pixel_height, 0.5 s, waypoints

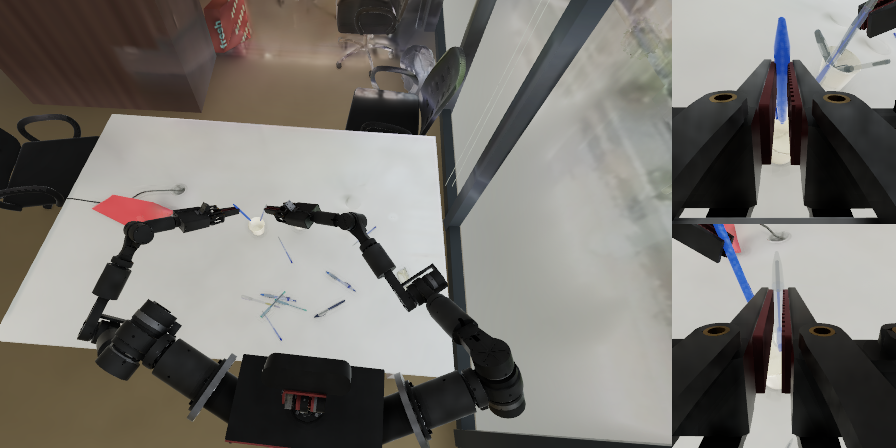R -236 1183 714, -81 44 38, 49 15 86, 5. L -371 1188 711, 71 49 50, 66 -22 -72, 6. Camera 1367, 2 88 48, 100 -2 0

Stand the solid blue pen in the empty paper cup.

R269214152500500500495 L238215149500500500495
